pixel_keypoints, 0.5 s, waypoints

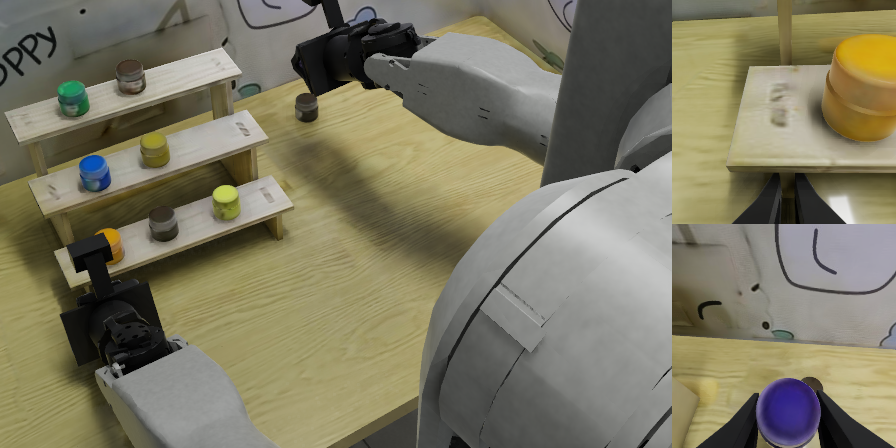R -37 -221 1303, -50 -14 85, 81 -41 41, 34. L -289 89 1168, -44 -26 86, 88 -34 34, 8. Base. Camera 909, 0 -71 -71

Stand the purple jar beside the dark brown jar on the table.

R525312540481309546493302534 L286664500269606499253615501 B500500500
